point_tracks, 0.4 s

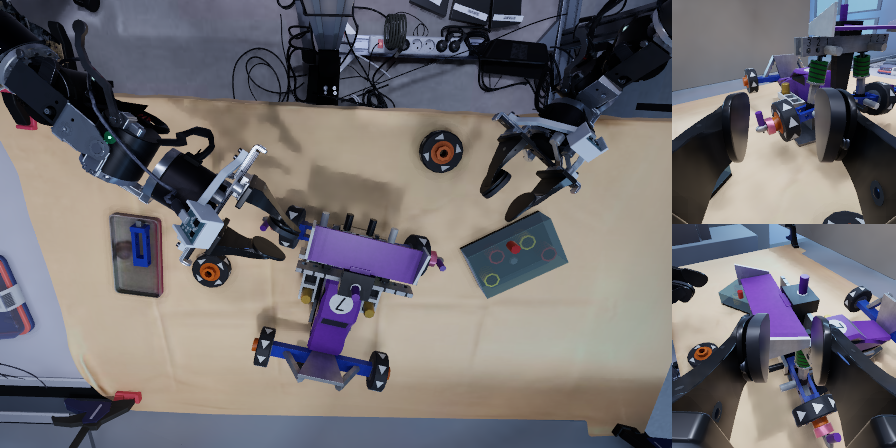R -63 22 435, 80 53 28, -60 77 24, 28. L 233 -30 522, -60 80 -3, -78 -60 -19, 44. Camera 679, -2 34 -94
0: (189.7, 185.6, 0.401)
1: (294.3, 227.4, 0.429)
2: (271.3, 258.4, 0.441)
10: (551.1, 135.4, 0.525)
11: (485.3, 188.9, 0.515)
12: (517.1, 216.5, 0.528)

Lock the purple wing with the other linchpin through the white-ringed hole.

0: (201.5, 87.2, 0.489)
1: (271.9, 146.6, 0.484)
2: (243.8, 171.5, 0.496)
10: (551.1, 135.2, 0.525)
11: (485.2, 188.6, 0.515)
12: (517.2, 216.5, 0.528)
